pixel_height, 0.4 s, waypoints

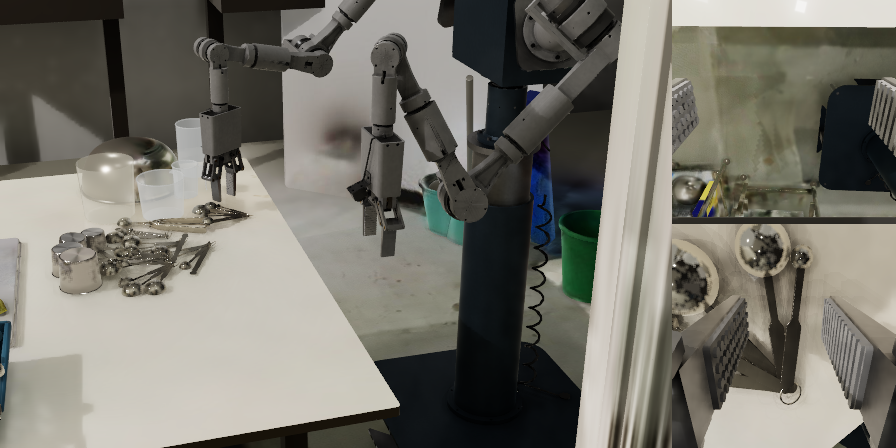R -260 791 2021, -1 100 0, 60 1 80, 38. L 72 663 1447, -2 100 -2, -29 1 96, 81. Base. Camera 838, 0 40 92, 100 0 0

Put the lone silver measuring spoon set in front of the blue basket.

R226205015500498500502 L378245175500500500500 B500500500
